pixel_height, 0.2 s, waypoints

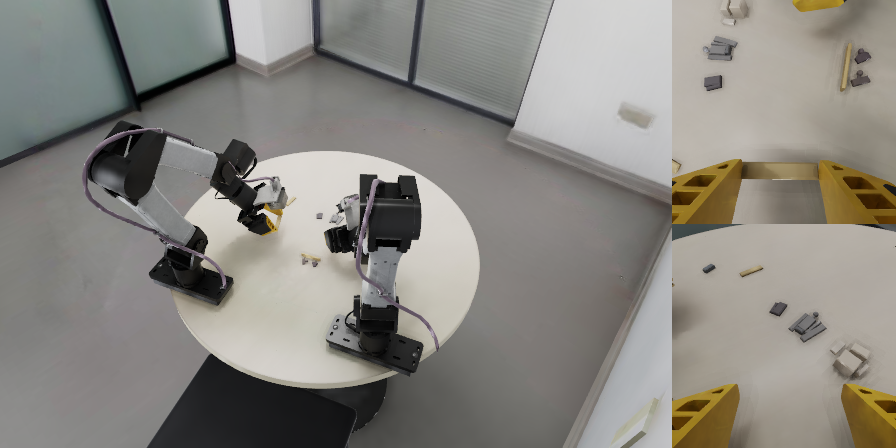R 22 828 821, -39 52 76, 90 4 44, 67. L -155 818 849, 65 76 1, -16 14 -98, 50. Camera 877, 0 70 71, 100 0 0

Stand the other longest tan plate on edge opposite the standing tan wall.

R344226068506463500501 L280218069513521511496
